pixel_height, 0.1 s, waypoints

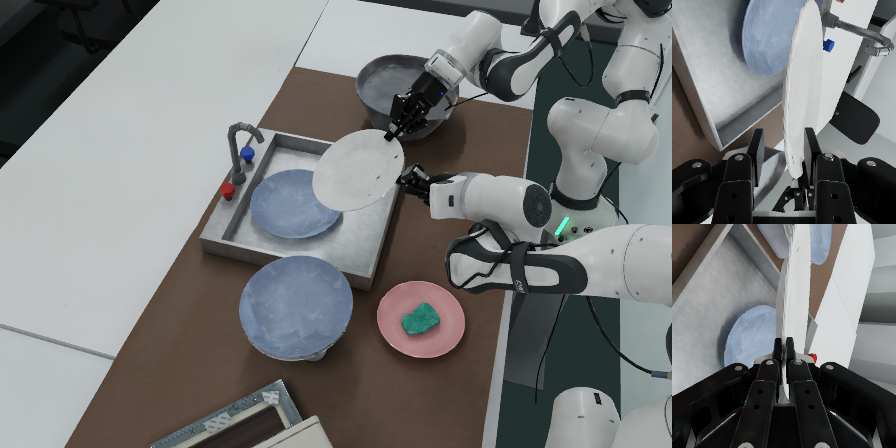R 126 920 1014, -63 58 -51, -57 -79 -20, 6. L 150 912 853, -53 54 65, -63 -77 12, 32. Camera 1192, 0 77 63, 100 0 0

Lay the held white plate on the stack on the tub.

R391136273499501499494 L406185278499501500499
